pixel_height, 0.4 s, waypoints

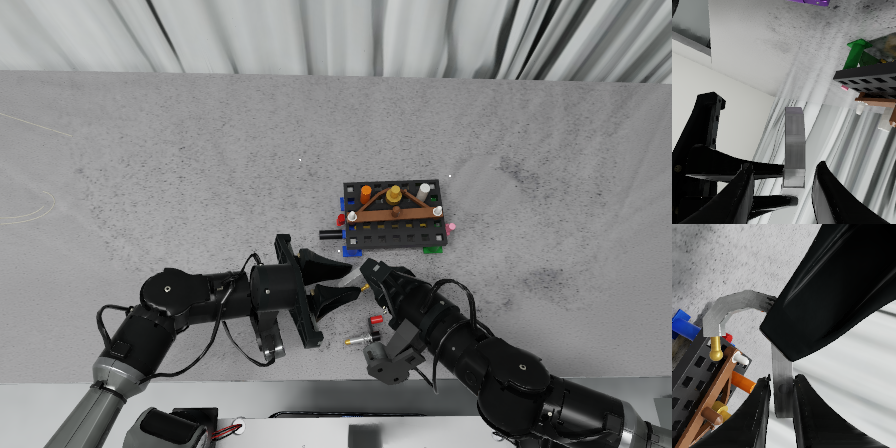R 50 557 155, -57 48 67, -50 -85 18, 11. L 15 569 141, 91 38 15, -31 38 87, 33. Camera 740, 0 93 37, 100 0 0

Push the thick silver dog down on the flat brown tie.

R373271184500500500489 L348281167501499501467
